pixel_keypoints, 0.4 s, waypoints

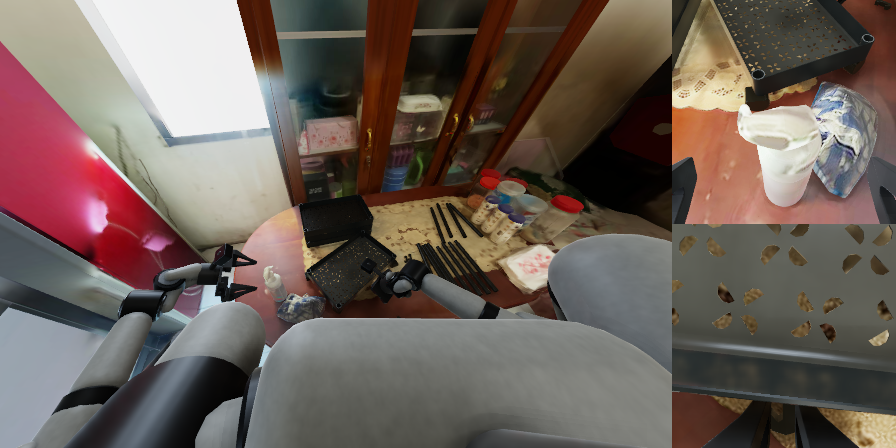R 150 248 703, -25 49 83, 68 -53 52, 12. L -253 155 572, 83 17 53, 29 68 -67, 89. Base. Camera 691, 0 -70 -72

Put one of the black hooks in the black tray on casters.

R556588500538602504541596495 L371574501417600500418554501 B500500500
